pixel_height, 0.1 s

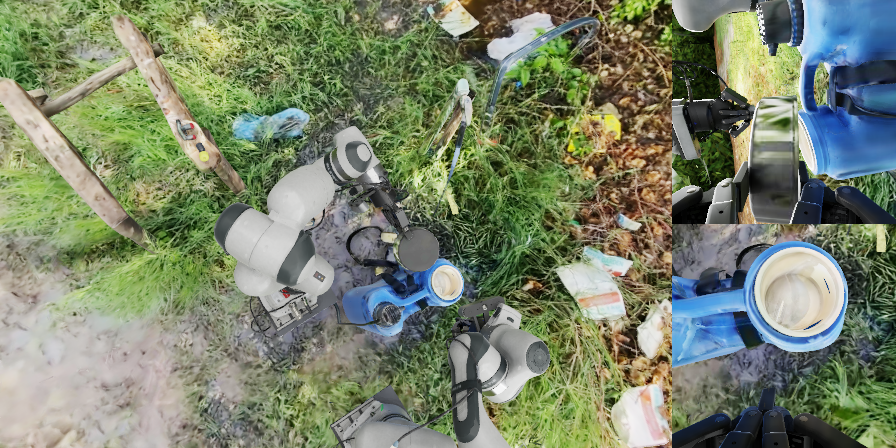R 366 1347 94, -23 93 29, 94 13 30, 0. L 208 1276 342, 52 39 -76, -18 92 35, 42. Camera 1780, 0 96 28, 100 0 0

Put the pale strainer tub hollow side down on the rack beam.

R460319439500500500499 L391210546514507514460
